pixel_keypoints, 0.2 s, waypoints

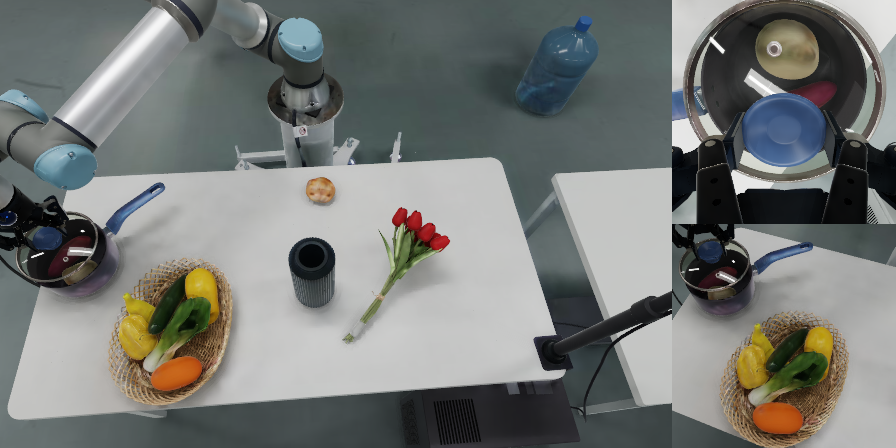R -611 31 892, -1 47 88, -81 51 -28, 59. Camera 960, 1 -48 -88

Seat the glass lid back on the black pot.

R184486523229520514211534526
